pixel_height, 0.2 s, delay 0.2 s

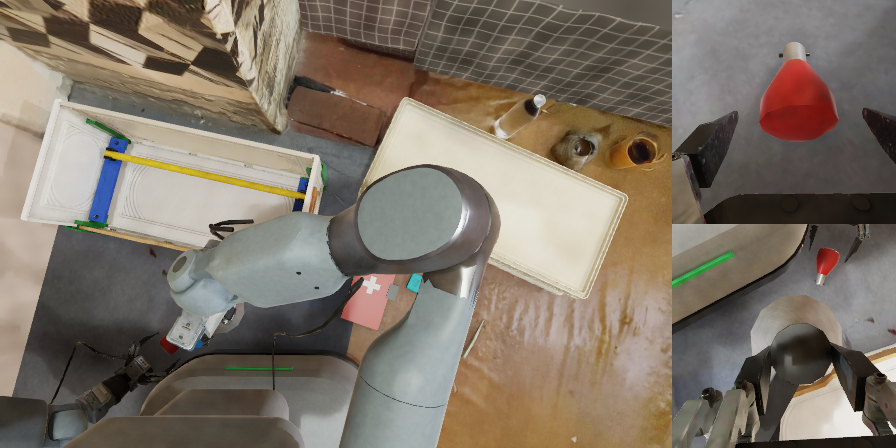R -278 819 -120, -27 92 -28, -89 -13 45, 46. L -502 1104 -257, 45 77 45, 69 2 -72, 96. Camera 1137, -2 100 9, 100 2 0

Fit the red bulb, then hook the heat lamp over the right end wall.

R214313318500500500454 L169346032500500500429
